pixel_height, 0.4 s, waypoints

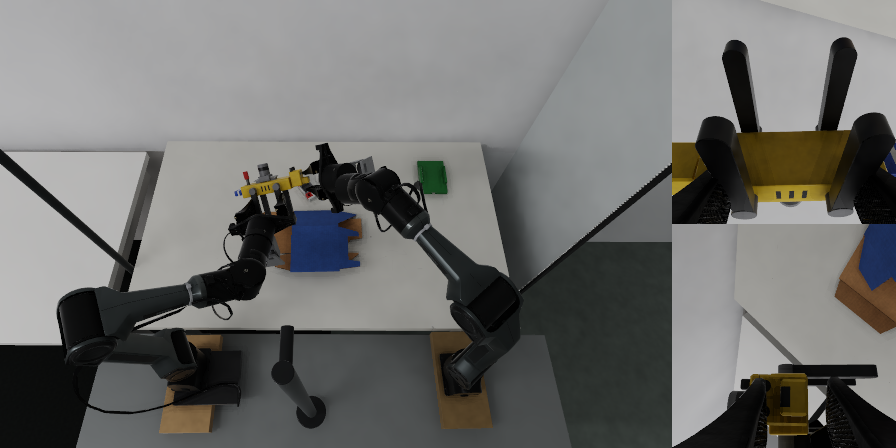R -55 734 512, -63 66 41, 23 66 -71, 35. L -150 762 471, 4 31 95, -96 26 -5, 68. Camera 1014, 0 88 48, 100 0 0

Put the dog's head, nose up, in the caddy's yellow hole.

R309179280500501500499 L267203252500500500473
